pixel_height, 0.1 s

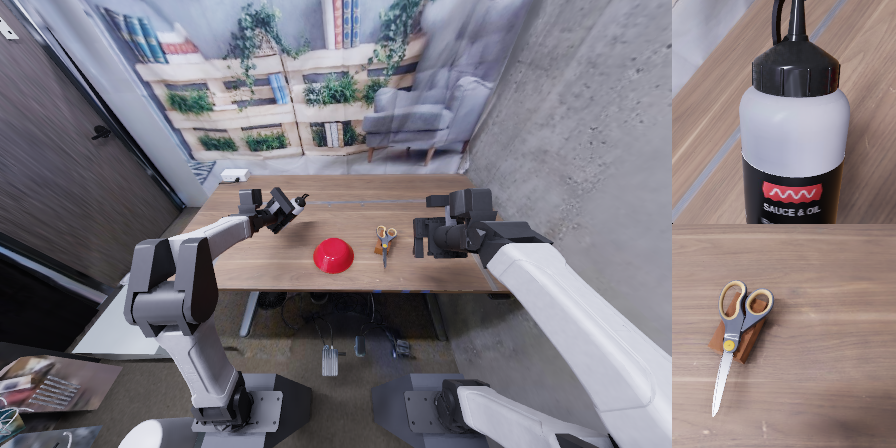R 257 454 308, 0 77 64, 100 0 0, 74. L -234 535 529, 33 55 77, 62 49 -62, 50. Camera 642, -1 73 68, 100 2 0

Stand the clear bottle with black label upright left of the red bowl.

R428253188 L284228116501518455459
